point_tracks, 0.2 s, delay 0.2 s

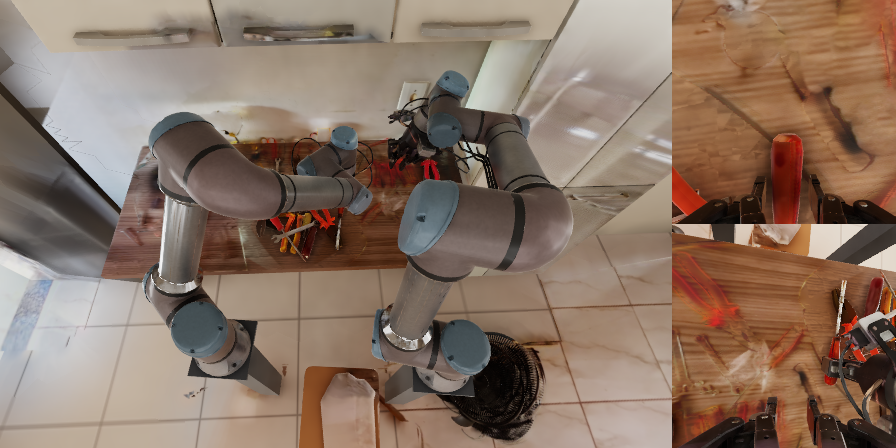R 189 -184 1095, -32 50 81, -95 -13 -29, 30. L 21 -76 1239, -1 54 84, 99 9 -5, 41. Camera 1047, 0 -51 -86
0: (415.8, 138.0, 0.998)
1: (403.7, 166.3, 1.102)
2: (389.4, 163.4, 1.088)
10: (342.8, 180.3, 1.139)
11: (350.5, 203.1, 1.238)
12: (333.4, 201.5, 1.241)

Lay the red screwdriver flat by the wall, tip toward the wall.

0: (415.8, 138.0, 0.998)
1: (403.6, 166.2, 1.102)
2: (389.5, 163.3, 1.088)
10: (342.8, 180.5, 1.140)
11: (344.8, 202.7, 1.240)
12: (339.0, 202.2, 1.241)
